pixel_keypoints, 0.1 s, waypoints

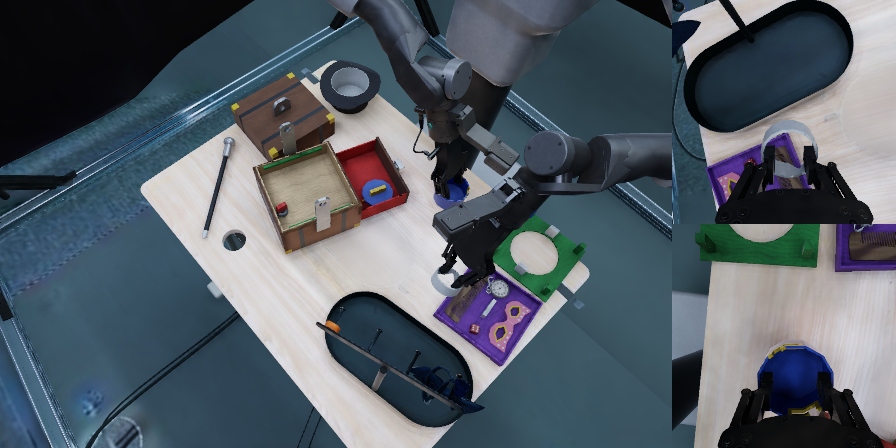R 234 -76 914, 25 63 74, -65 68 -35, 41. L 197 88 774, -42 71 57, -43 -71 56, 27. Camera 879, 0 -45 -90

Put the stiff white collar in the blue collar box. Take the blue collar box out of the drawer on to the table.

R610401544623445542605480539 L668505492618553510639594504
